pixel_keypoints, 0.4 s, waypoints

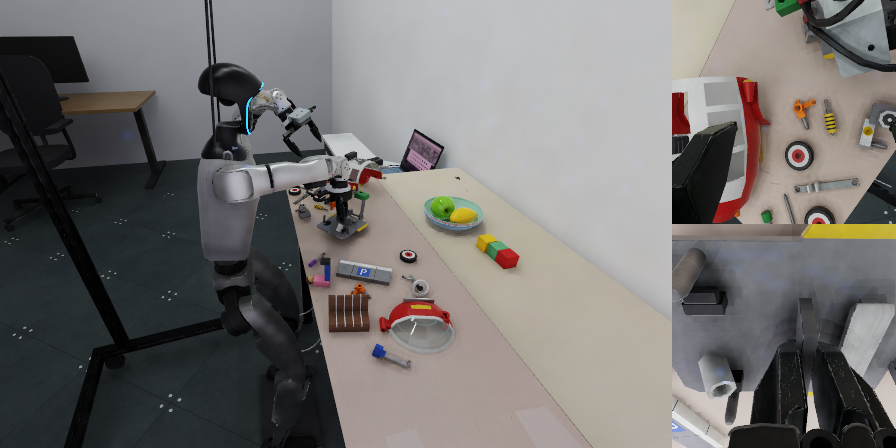R 22 -17 1054, 10 93 36, 59 -34 73, 6. L -83 -244 1062, 58 77 27, -67 64 -39, 82. Camera 587, 0 -85 -53

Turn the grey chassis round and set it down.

R504428477507486489508482484 L450336500
